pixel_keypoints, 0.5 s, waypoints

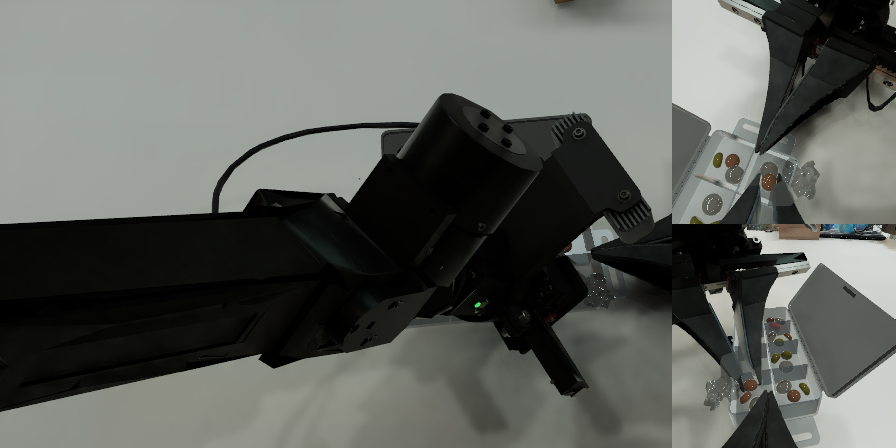R 177 19 752, -97 4 23, 8 -87 48, 0. L 145 33 745, 66 7 75, 43 78 -45, 10. Camera 695, 0 -49 -87

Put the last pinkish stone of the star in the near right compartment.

R909545506776586512775546512 L618560498739592499720547496
